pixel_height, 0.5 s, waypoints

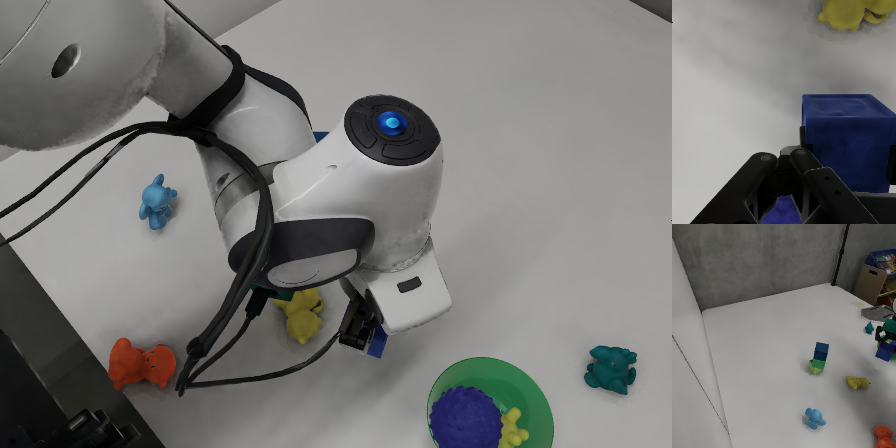R 38 673 294, -1 100 0, 36 0 93, 48. Camera 831, 0 84 54, 100 0 0

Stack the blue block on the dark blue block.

R330153226501463500459
